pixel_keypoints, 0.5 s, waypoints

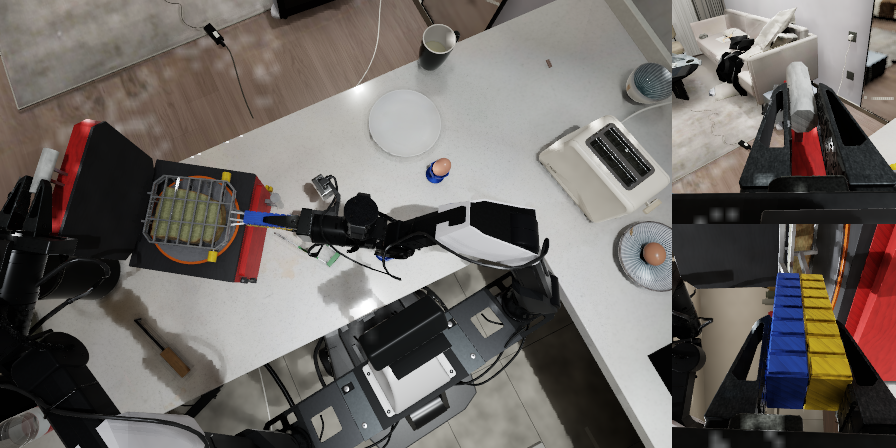R -123 0 629, -99 -10 6, 4 18 98, 32. L -382 -49 414, 16 -98 10, 98 17 8, 16. Camera 865, 0 -18 -98

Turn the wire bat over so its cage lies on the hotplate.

R495511534435499556437501505 L181578512214442511196438514
